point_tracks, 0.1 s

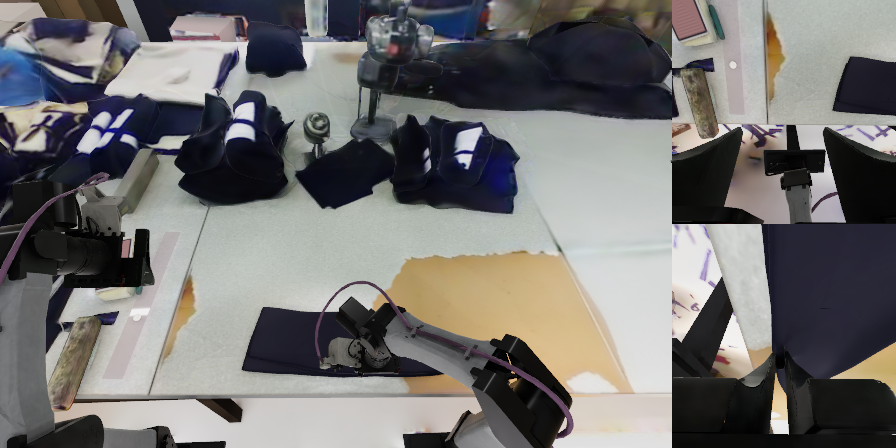R 127 344 800, 1 64 77, -1 -77 64, 9. L -399 103 635, 0 15 99, 100 -1 0, 87. Camera 883, 0 -63 -77
0: (394.8, 349.7, 0.707)
1: (389.4, 373.3, 0.791)
2: (388.0, 360.7, 0.809)
10: (78.8, 279.2, 0.516)
11: (154.8, 277.9, 0.635)
12: (98.7, 278.5, 0.635)

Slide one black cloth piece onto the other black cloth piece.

0: (395.4, 351.3, 0.710)
1: (390.3, 373.2, 0.795)
2: (389.4, 364.5, 0.808)
10: (78.7, 279.2, 0.516)
11: (154.8, 277.8, 0.635)
12: (98.7, 278.4, 0.635)
